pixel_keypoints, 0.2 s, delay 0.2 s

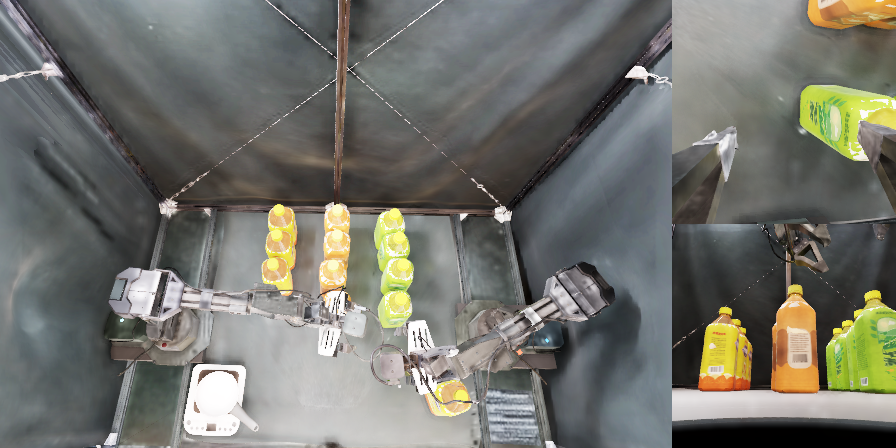R 155 307 951, -36 19 91, -11 -98 16, 69. L 51 272 995, 64 41 65, 21 -90 37, 69. Camera 1251, 2 -43 -90

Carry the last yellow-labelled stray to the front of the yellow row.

R609713499582735497575677499 L504665473540654470535709470
